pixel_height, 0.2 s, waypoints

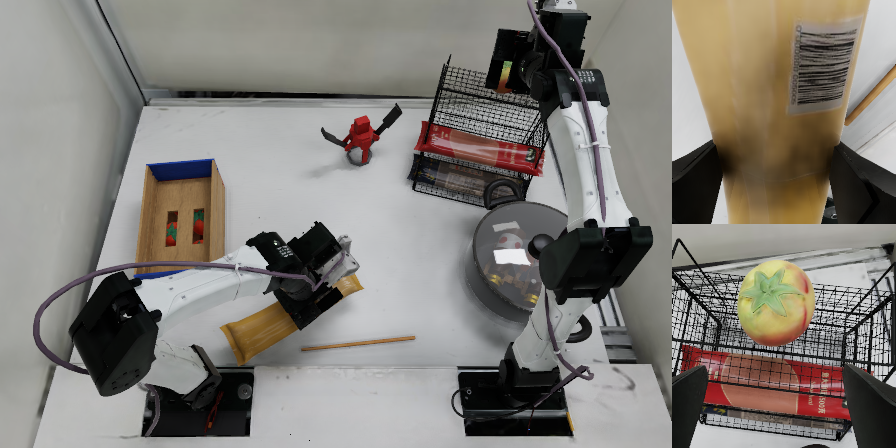R 355 625 681, 13 49 86, 99 0 -15, 87. L -72 883 305, 18 98 12, 58 0 -82, 65. Camera 951, 1 87 49, 100 -1 0

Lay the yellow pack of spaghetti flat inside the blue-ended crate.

R519075326500500500501 L298302095503500496459
